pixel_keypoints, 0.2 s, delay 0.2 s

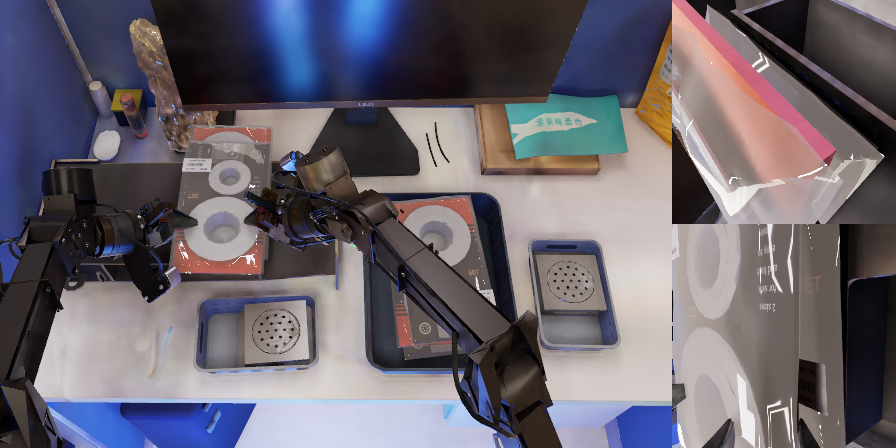R -120 1 980, -73 9 68, 65 40 65, 31. L -228 3 976, 68 -9 73, -65 41 64, 32. Camera 1005, 0 -51 -86

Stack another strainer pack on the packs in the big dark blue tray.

R495488478426491480447509477 L295511478361509478376490482
